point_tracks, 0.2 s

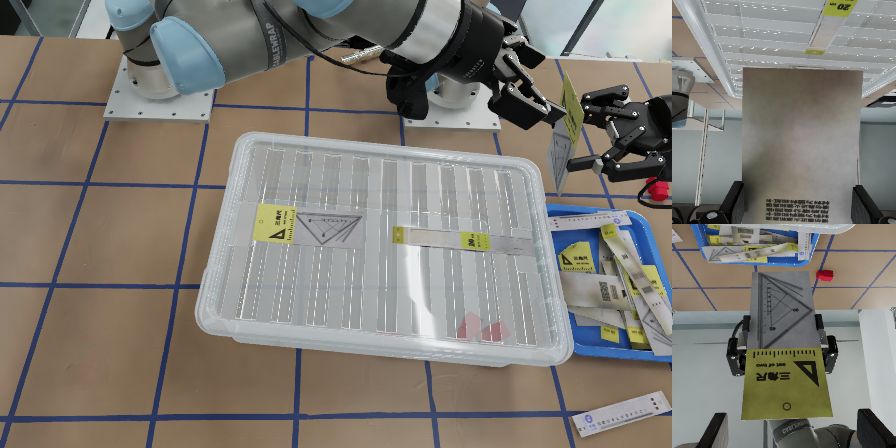R 255 -162 520, 88 22 43, -2 -87 49, 87. L 316 -113 605, -96 16 22, 3 87 -49, 73. Camera 830, 6 -49 -87
0: (474.7, 49.7, 0.468)
1: (561.2, 122.6, 0.494)
2: (537.8, 57.9, 0.546)
10: (659.8, 124.8, 0.578)
11: (572.6, 170.2, 0.582)
12: (553.4, 117.9, 0.628)

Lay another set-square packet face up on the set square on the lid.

0: (474.6, 49.2, 0.468)
1: (561.5, 122.4, 0.493)
2: (537.6, 57.7, 0.545)
10: (660.2, 123.5, 0.577)
11: (571.5, 165.7, 0.584)
12: (554.6, 119.7, 0.624)
